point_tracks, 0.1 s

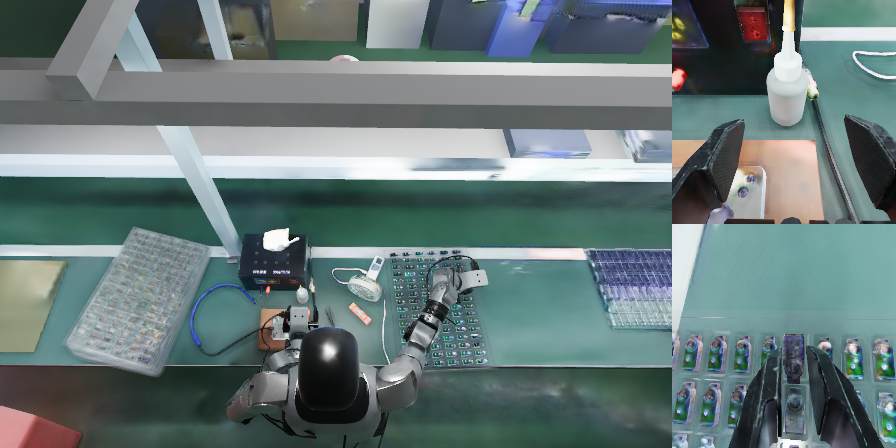R 420 204 1206, 64 26 72, 9 91 -41, 14. L -102 256 1151, 0 -57 82, 100 2 1, 67. Camera 1186, 1 -50 -87
0: (452.1, 282.5, 1.120)
1: (466.8, 283.1, 1.214)
2: (469.3, 293.6, 1.199)
10: (299.0, 340.9, 1.053)
11: (316.7, 308.5, 1.151)
12: (288.1, 308.1, 1.151)

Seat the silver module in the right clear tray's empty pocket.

0: (451.9, 282.3, 1.128)
1: (467.0, 285.1, 1.219)
2: (468.9, 293.7, 1.207)
10: (299.0, 340.9, 1.053)
11: (316.9, 308.6, 1.151)
12: (287.9, 308.1, 1.151)
